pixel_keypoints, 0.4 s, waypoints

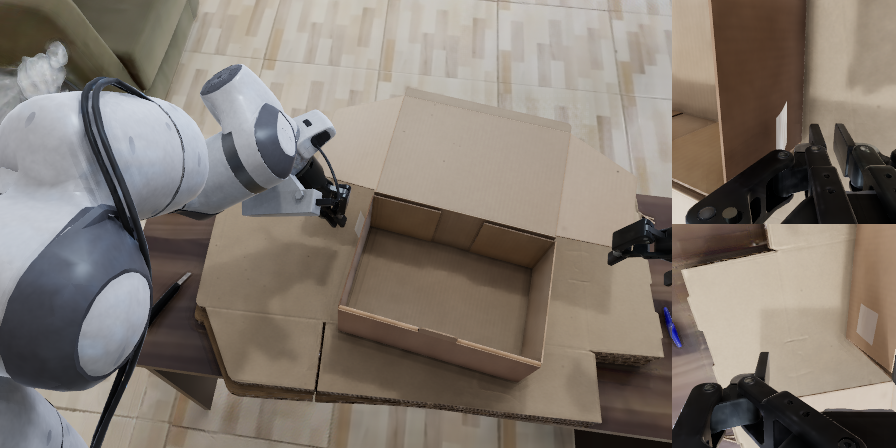R 448 69 787, -19 41 89, -94 -34 -4, 88. L 2 -8 954, 46 55 70, -84 1 55, 14. Camera 966, 0 -46 -89

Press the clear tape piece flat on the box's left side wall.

R858524501831588501766552500 L487443507513502504527501506
